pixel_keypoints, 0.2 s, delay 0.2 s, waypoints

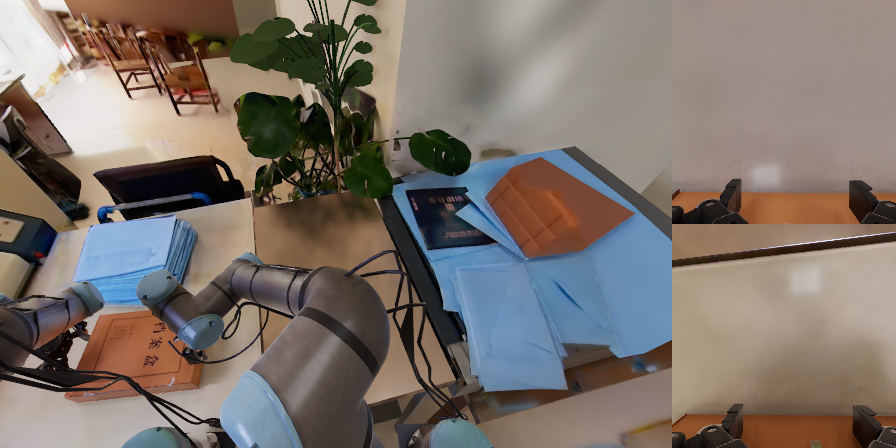R -366 335 870, 3 67 74, 10 74 -67, 88. L -700 367 853, 11 66 75, -10 -74 67, 87. Camera 898, -2 -67 -74

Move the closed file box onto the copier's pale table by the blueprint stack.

R341652497362652498355708497 L201675498246668502226731495
